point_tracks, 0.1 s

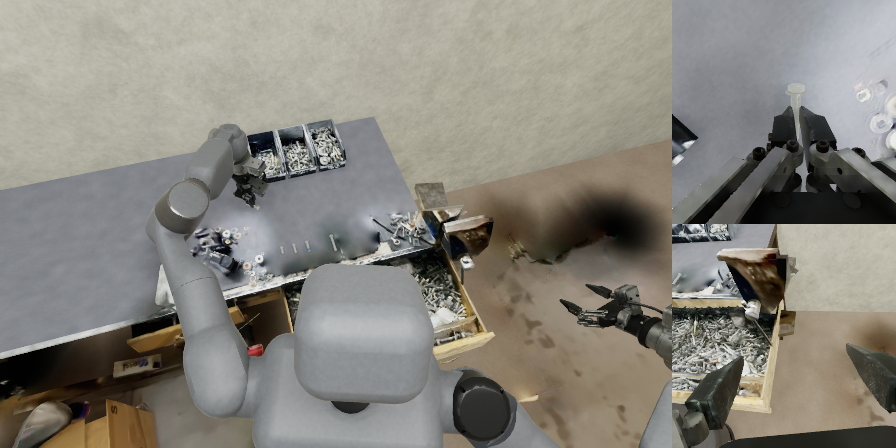R 601 174 1021, -38 -30 87, 89 -38 26, 88. L -281 -63 1370, 5 55 84, -39 78 -49, 7. Camera 1181, 2 -52 -85
0: (622.0, 317.1, 0.917)
1: (558.4, 302.4, 1.007)
2: (590.0, 284.2, 1.035)
10: (244.4, 182.9, 1.270)
11: (250.9, 208.4, 1.363)
12: (254.8, 202.3, 1.377)

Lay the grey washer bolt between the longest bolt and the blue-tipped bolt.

10: (249.7, 185.5, 1.257)
11: (257.2, 209.5, 1.354)
12: (259.3, 204.7, 1.364)
